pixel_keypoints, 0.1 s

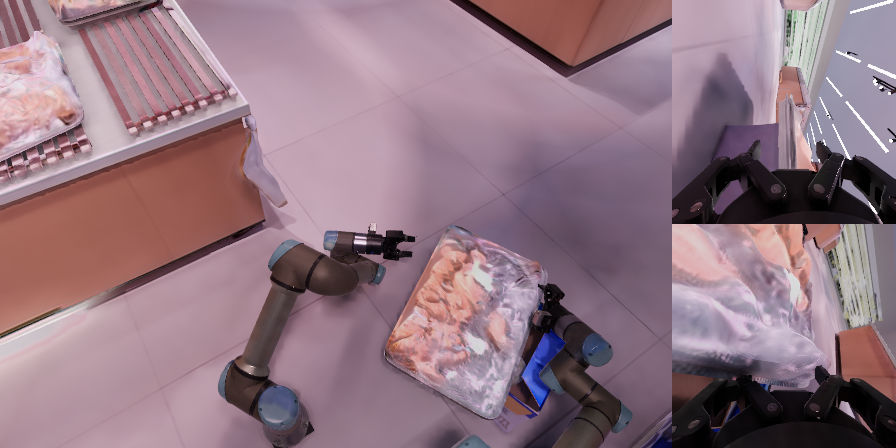R 649 240 1486, -12 -33 94, 21 -93 -30, 88. L 280 83 1645, 100 7 -6, -1 -63 -78, 87. Camera 1600, -1 -58 -82

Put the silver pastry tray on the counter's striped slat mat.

R714633506687626505698583505 L544531500579521500575547500
